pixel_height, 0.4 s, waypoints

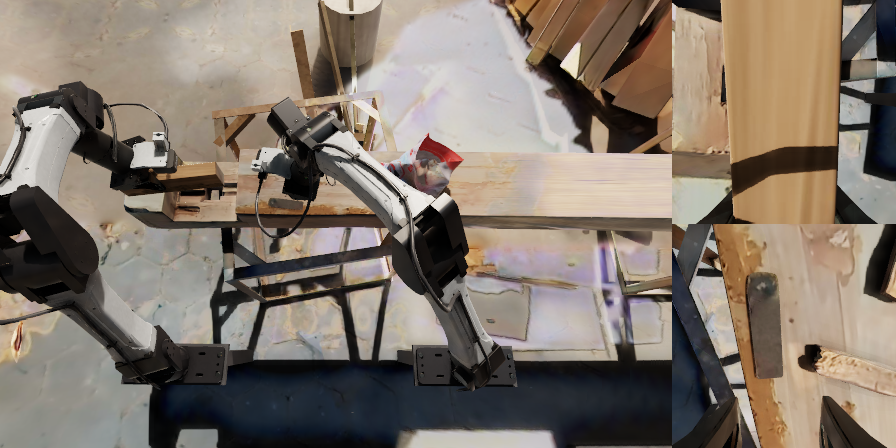R -77 728 331, -26 96 5, 17 0 99, 41. L -372 708 340, 34 94 1, 9 -2 -100, 31. Camera 812, 1 95 32, 100 -1 0

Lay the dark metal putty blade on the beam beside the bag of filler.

R290191061501495503501 L160180104500500500469
